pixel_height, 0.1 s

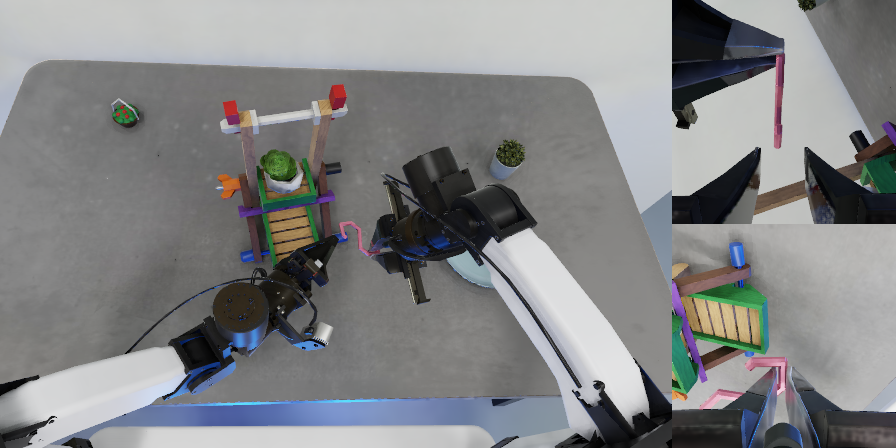R 108 630 299, -38 90 19, 24 30 -92, 5. L 33 615 301, 62 9 78, -33 93 15, 27. Camera 842, 7 88 48, 100 -8 0

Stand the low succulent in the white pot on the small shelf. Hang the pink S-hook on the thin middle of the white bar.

R376252212500500500495 L330248226502506507501
